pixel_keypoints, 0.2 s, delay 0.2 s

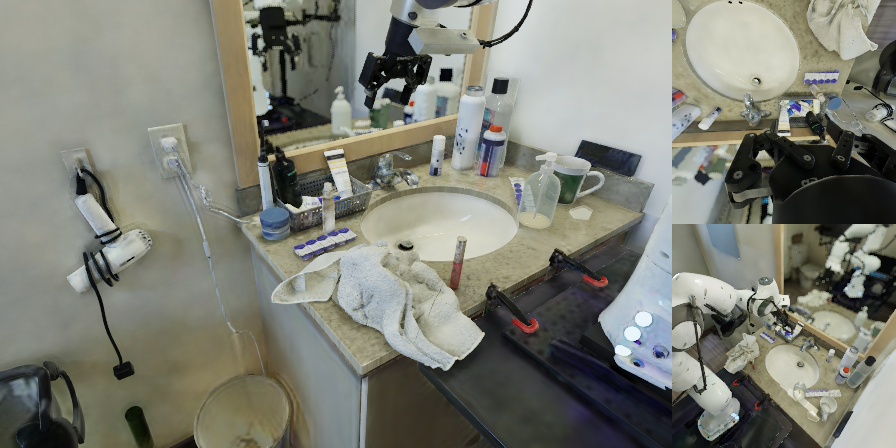R 103 -243 811, -20 71 68, -85 22 -48, 88. Camera 503, -1 -86 -51

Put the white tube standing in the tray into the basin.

R551281588554348584515357595
